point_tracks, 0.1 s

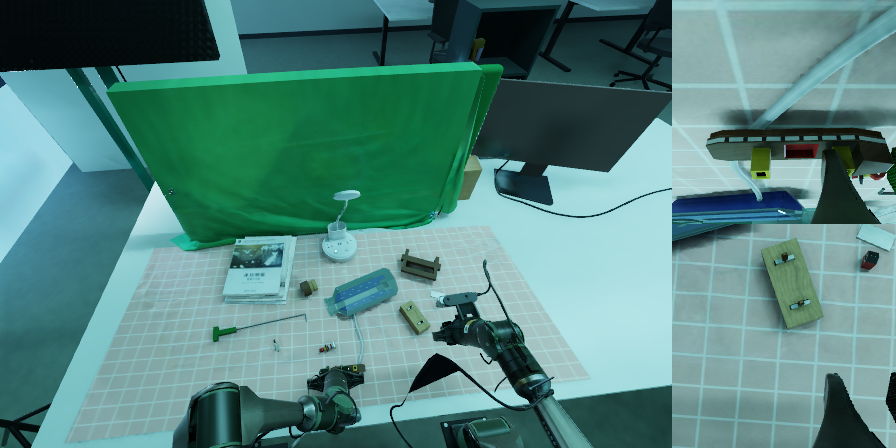R 301 278 758, -5 30 95, 99 -13 9, 30. L -1 411 808, 0 12 99, -100 10 -1, 31. Camera 916, -2 -66 -75
0: (473.4, 332.6, 0.643)
1: (441.5, 331.2, 0.755)
2: (459.5, 328.2, 0.760)
10: (335.7, 390.3, 0.689)
11: (326.7, 371.7, 0.807)
12: (344.7, 369.8, 0.808)

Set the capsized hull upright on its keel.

0: (473.4, 332.6, 0.643)
1: (441.5, 331.2, 0.756)
2: (459.4, 328.2, 0.760)
10: (333.3, 390.4, 0.696)
11: (323.5, 371.8, 0.814)
12: (340.4, 369.9, 0.817)
